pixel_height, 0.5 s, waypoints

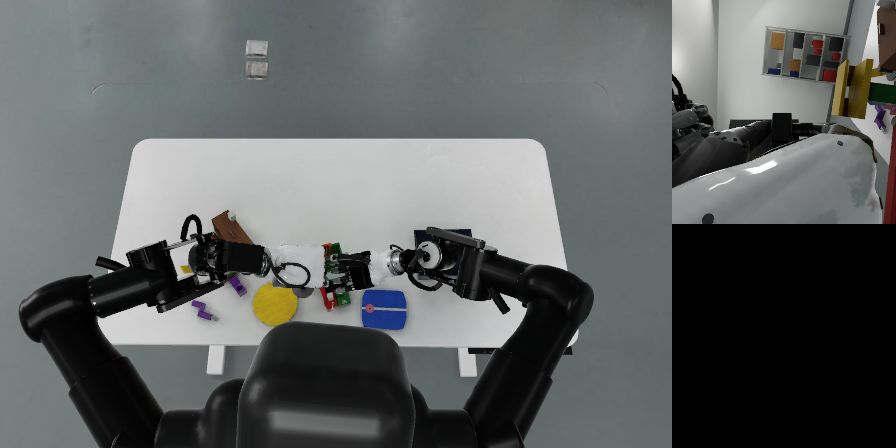R -58 998 340, -98 -10 14, -8 99 12, 15, tips -19 118 200, -20 161 220, -32 110 174, -53 115 167, -72 125 156. L -82 961 279, -5 99 -13, 100 6 4, 30, tips 30 111 190, 33 178 200, 39 126 149, 60 131 142, 82 135 135. Camera 1221, -2 92 40, 100 2 0

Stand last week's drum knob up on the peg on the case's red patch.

R317263223500500500485t500500500i500500500m500500500 L303286255500500500497t500500500i500500500
